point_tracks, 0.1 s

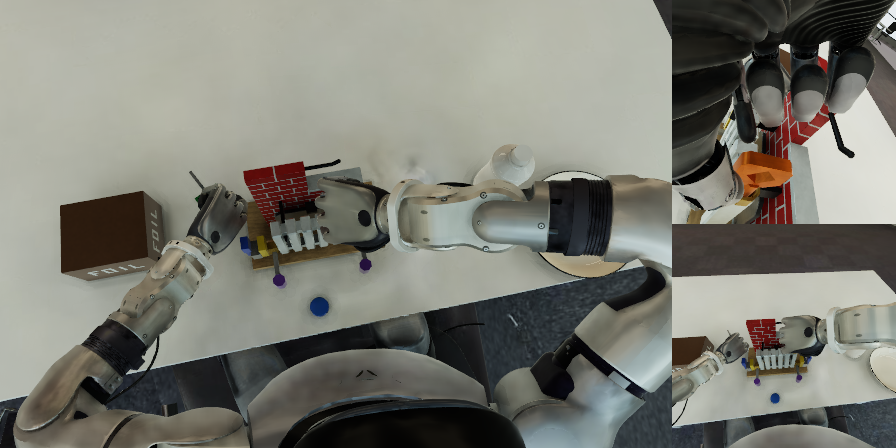R 25 -8 548, 15 -8 99, 99 -3 -15, 30, tips -7 -69 137, -7 -113 137, 3 -76 82, 19 -75 79, 34 -83 75. L -192 -23 696, -48 -33 81, 77 -61 21, 55, tips -14 64 135, -15 132 132, 1 81 78, 15 83 79, 31 83 74. Camera 718, 0 -28 -96
0: (344.1, 226.0, 0.430)
1: (336.5, 218.6, 0.552)
2: (376.5, 217.2, 0.544)
3: (-0.007, -0.069, 0.137)
4: (-0.007, -0.113, 0.137)
5: (0.003, -0.076, 0.082)
6: (0.019, -0.075, 0.079)
7: (0.034, -0.083, 0.075)
10: (237.9, 236.6, 0.599)
11: (234.4, 195.9, 0.704)
12: (195.7, 224.1, 0.689)
13: (-0.014, 0.064, 0.135)
14: (-0.015, 0.132, 0.132)
15: (0.001, 0.081, 0.078)
16: (0.015, 0.083, 0.079)
17: (0.031, 0.083, 0.074)

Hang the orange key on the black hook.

0: (344.9, 222.9, 0.429)
1: (337.9, 215.5, 0.550)
2: (376.0, 214.6, 0.543)
10: (240.4, 235.2, 0.595)
11: (238.5, 192.0, 0.700)
12: (197.3, 222.0, 0.685)
13: (-0.014, 0.065, 0.135)
14: (-0.015, 0.131, 0.132)
